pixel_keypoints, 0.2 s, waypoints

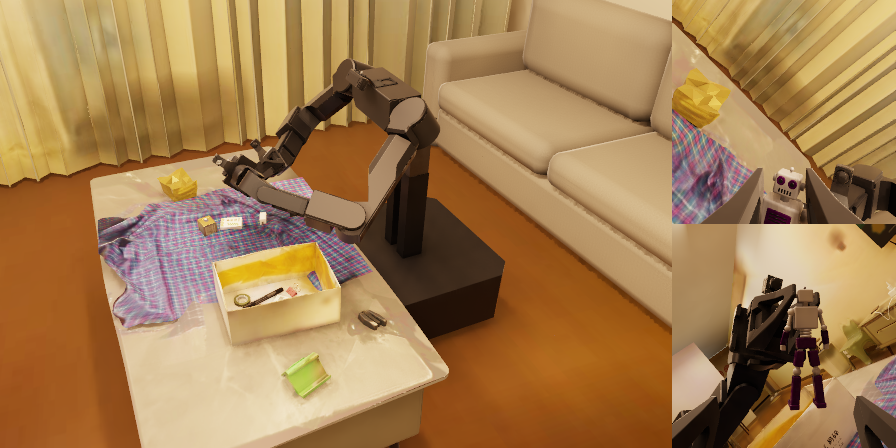R -259 -188 2027, -37 13 -92, -75 55 37, 76. L -332 -190 1924, -51 -43 74, 57 -82 -7, 23. Base. Camera 1200, 0 -83 -56

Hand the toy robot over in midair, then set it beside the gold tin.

R437414491432400490410429491 L414429503400396499394409500 B500500500
